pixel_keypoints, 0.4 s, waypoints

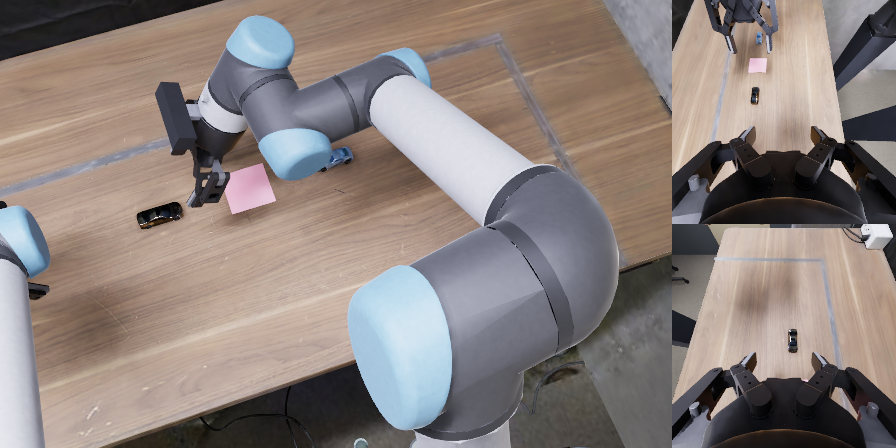R -221 -70 1113, -47 52 72, -34 -85 39, 85. L -399 48 1001, 47 21 86, 34 86 -39, 85. Camera 1135, 0 -41 -91

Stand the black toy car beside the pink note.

R381355495362476494342384496 L130530500209609499194502501
